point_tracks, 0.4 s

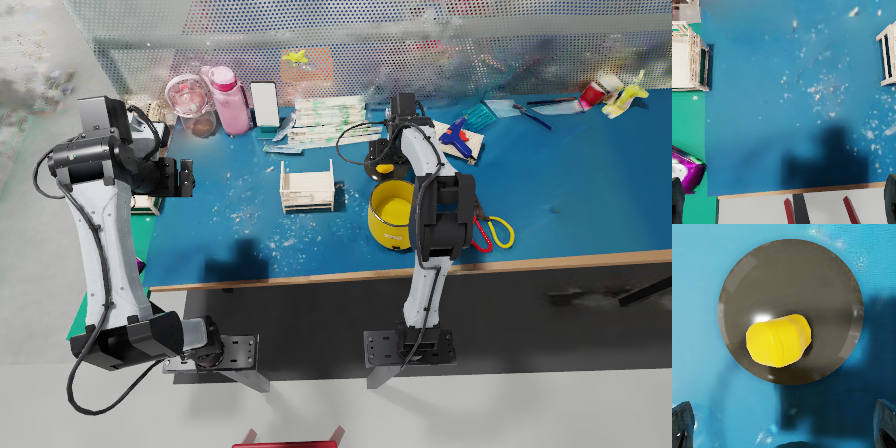R 149 -173 1039, -4 8 100, 100 -2 4, 89. L -330 -81 743, -3 0 100, 100 0 3, 98. Camera 940, 2 -47 -88
0: (400.5, 147.4, 0.920)
1: (371.2, 160.0, 1.037)
2: (411.3, 159.7, 1.042)
10: (134.0, 174.0, 0.623)
11: (195.7, 182.0, 0.745)
12: (133.5, 181.6, 0.742)

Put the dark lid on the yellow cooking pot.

0: (397.8, 148.9, 0.937)
1: (369.8, 161.2, 1.054)
2: (409.0, 160.8, 1.058)
